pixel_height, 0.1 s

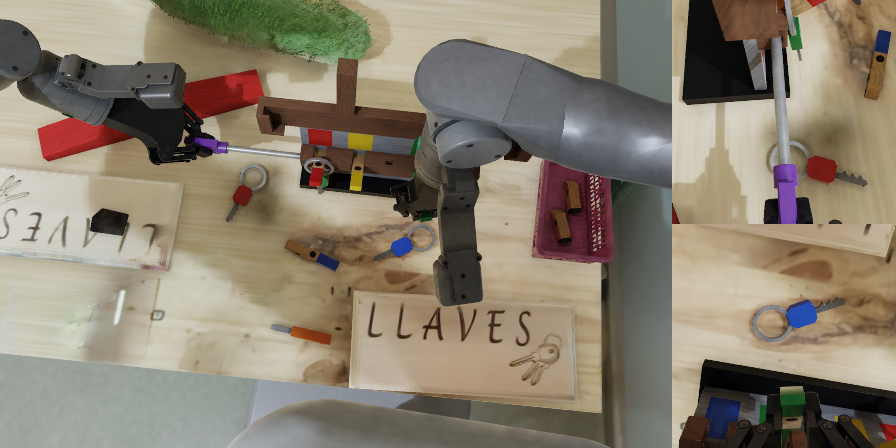R 107 711 217, 0 100 -3, -99 0 -14, 13. L -170 747 316, 70 70 -9, -12 0 -99, 10. Camera 841, 0 96 27, 100 0 0

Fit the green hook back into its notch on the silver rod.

R426209130500500500487 L206146094500500500490
